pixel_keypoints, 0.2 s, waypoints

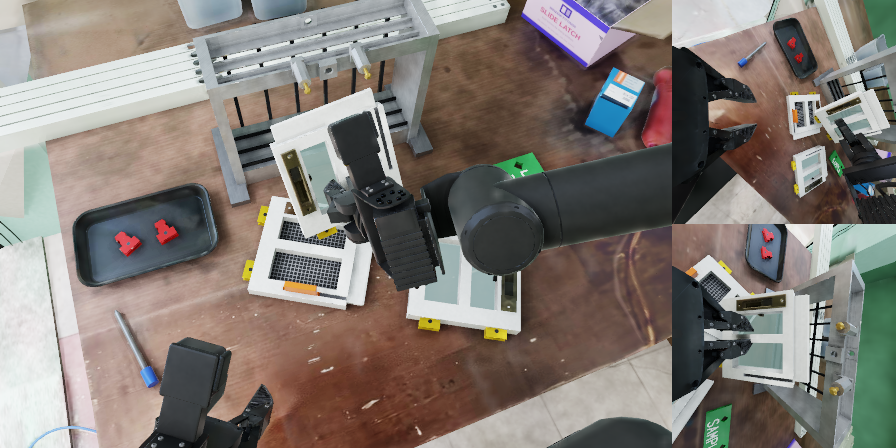R 15 -56 772, -25 -28 93, 91 -39 13, 16. L -112 197 628, 15 -12 98, 97 23 -12, 43. Camera 783, 0 -45 -89

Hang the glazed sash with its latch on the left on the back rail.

R536468509503436508517429505 L364831500432762500378738501
